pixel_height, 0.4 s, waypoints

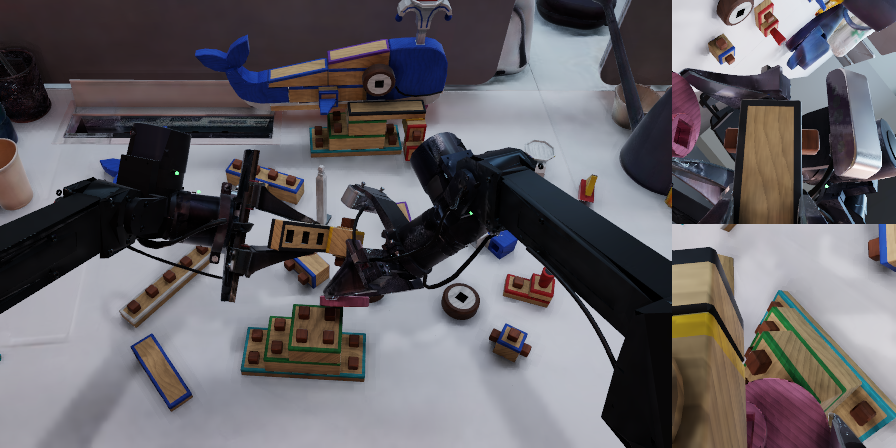R 23 587 386, -73 68 -11, 57 68 46, 58. L -28 520 417, 95 30 6, 16 -65 75, 31. Camera 707, 1 77 64, 100 -1 0

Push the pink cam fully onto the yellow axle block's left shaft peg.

R349282129514516517489 L305237187500499500488
